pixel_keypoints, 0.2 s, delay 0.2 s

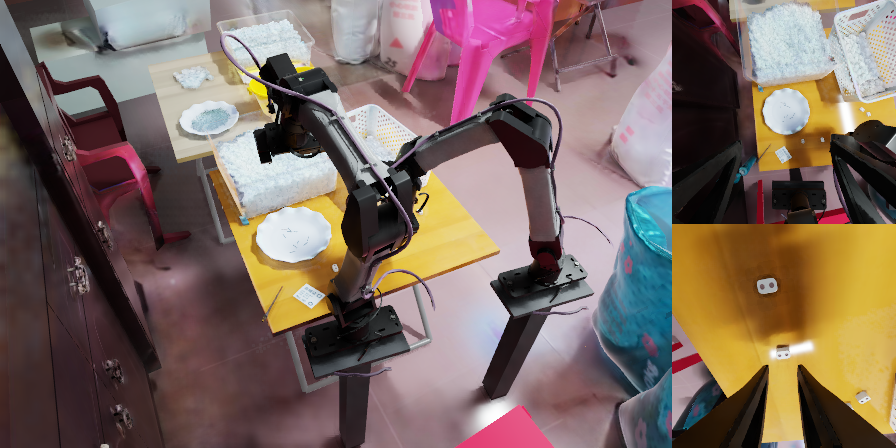R 146 37 1283, -4 71 71, -23 -69 68, 28. L -93 -144 1071, -15 29 95, 95 -21 22, 90. Camera 991, -1 -69 -72

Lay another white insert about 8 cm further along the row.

R582447506565510505566486509 L460355500
